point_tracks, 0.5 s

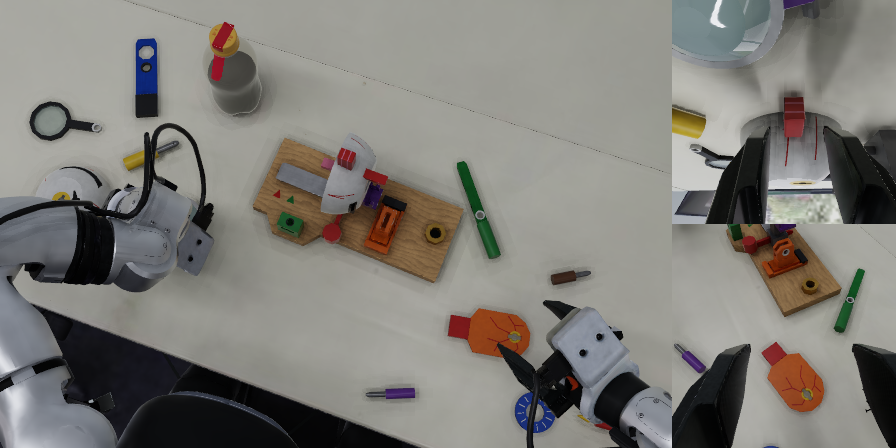R 188 103 810, -54 -44 71, 75 -64 17, 57. L -251 -5 944, -47 4 88, -40 88 -25, 29. Camera 941, 0 -26 -97
0: (628.5, 404.3, 0.725)
1: (501.9, 356.7, 0.803)
2: (558.3, 304.2, 0.817)
10: (141.7, 215.2, 0.838)
11: (103.5, 239.2, 0.938)
12: (124.0, 200.8, 0.950)

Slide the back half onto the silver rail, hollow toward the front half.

0: (628.5, 404.2, 0.725)
1: (501.7, 356.7, 0.803)
2: (558.3, 304.1, 0.817)
10: (142.5, 216.1, 0.854)
11: (104.6, 240.6, 0.954)
12: (124.8, 201.8, 0.966)
